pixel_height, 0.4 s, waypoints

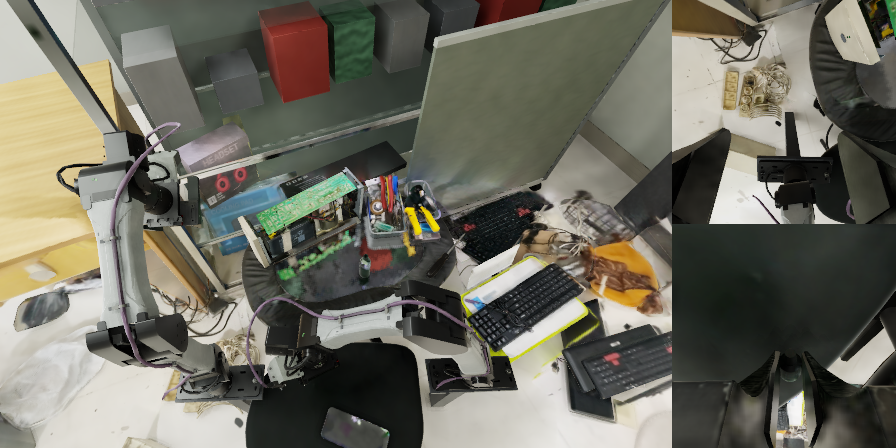R -42 936 220, -6 100 -8, -44 5 90, 17. L -359 631 444, -1 88 48, 100 -2 5, 87. Camera 929, -2 82 57, 100 2 0

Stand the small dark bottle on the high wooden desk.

R327350052484502547485 L180223298
